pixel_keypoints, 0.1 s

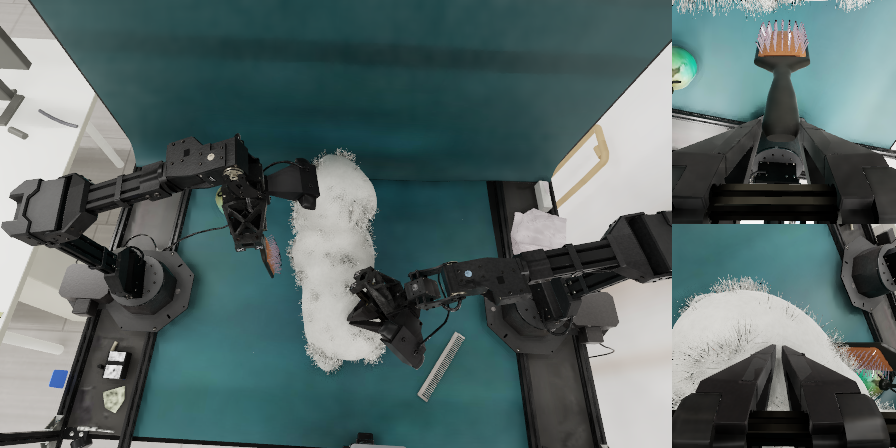R 31 174 730, -73 42 54, -64 -71 -30, 0. L -155 1 732, -7 42 90, 16 90 -41, 22. Camera 1010, 2 -43 -90

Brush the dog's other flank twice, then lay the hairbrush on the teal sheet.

R570613510521649513515639513 L399401542409461543409448530
